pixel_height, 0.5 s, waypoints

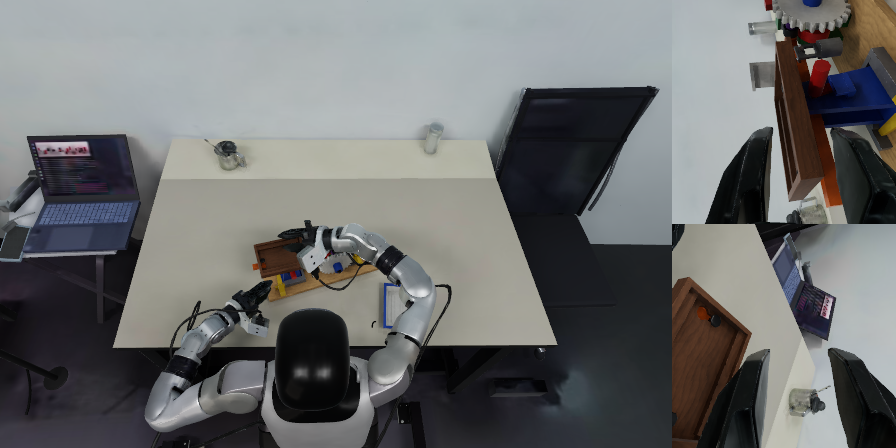R -106 815 514, -92 35 17, -28 -90 34, 32. L -151 924 445, 64 24 73, -23 97 -11, 30. Camera 1068, 2 82 57, 100 -2 0

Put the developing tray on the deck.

R290235276477518540499 L266284185493499514501
